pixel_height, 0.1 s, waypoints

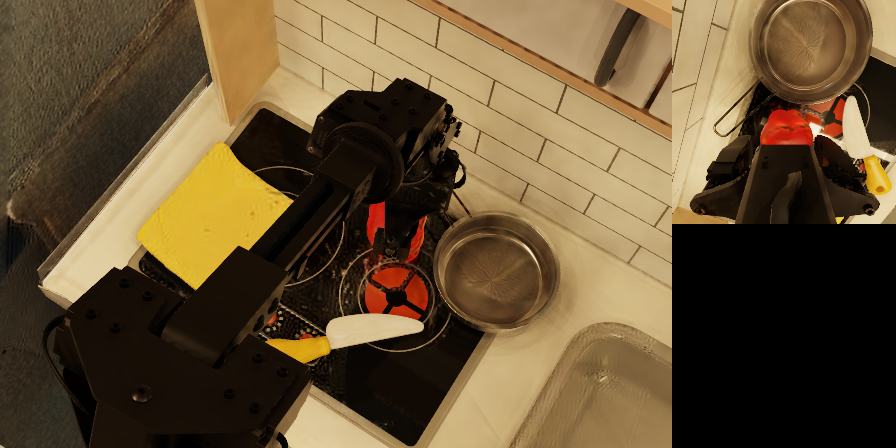R 46 712 317, 0 100 1, -18 1 -98, 56. Camera 765, 0 92 40, 100 0 0

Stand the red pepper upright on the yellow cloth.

R395217051500500500501
